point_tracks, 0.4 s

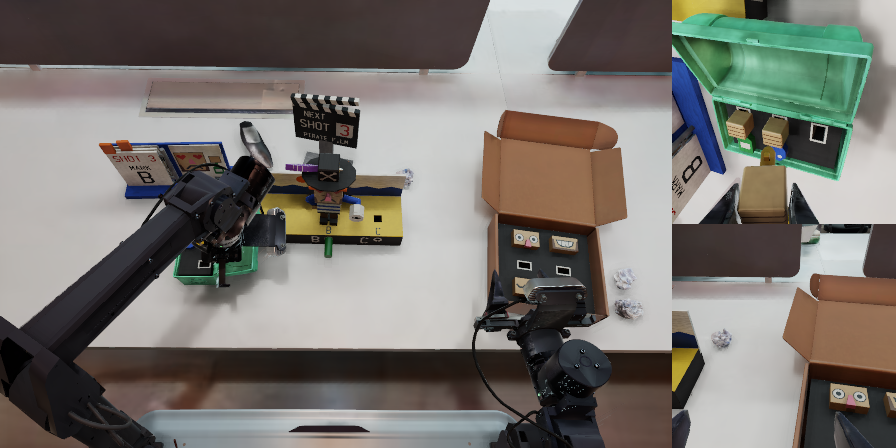R 287 86 725, -4 -77 63, 100 -1 4, 71. L -197 22 789, -24 14 96, 3 99 -14, 20. Camera 876, 1 -46 -89
0: (543.1, 350.5, 0.649)
1: (490.1, 278.8, 0.723)
2: (546.7, 277.9, 0.727)
10: (221.3, 227.3, 0.674)
11: (221.0, 248.4, 0.786)
12: (221.1, 225.3, 0.792)

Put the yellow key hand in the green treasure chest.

0: (543.0, 350.4, 0.649)
1: (489.7, 278.8, 0.723)
2: (547.2, 277.9, 0.727)
10: (191.4, 220.3, 0.715)
11: (192.2, 259.6, 0.810)
12: (194.7, 242.3, 0.826)
